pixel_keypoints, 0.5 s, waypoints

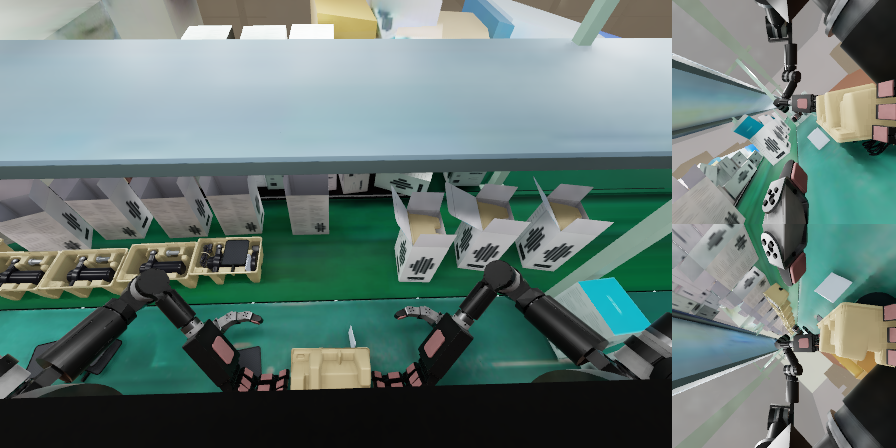R 155 285 795, -57 18 80, -69 42 -59, 117, tips -38 84 167, 72 205 221, 74 228 193, 70 251 164. L -191 292 786, 50 11 86, -75 -44 50, 117, tips -33 -92 163, 58 -213 207, 58 -234 177, 55 -257 148. Base. Camera 938, 1 -61 -79

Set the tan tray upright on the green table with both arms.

R590656517569631515540676513t500500500i499500500m500500500r499500500 L396670518417637513447680515t500500500i500500500m500499501r501500500 B500500501
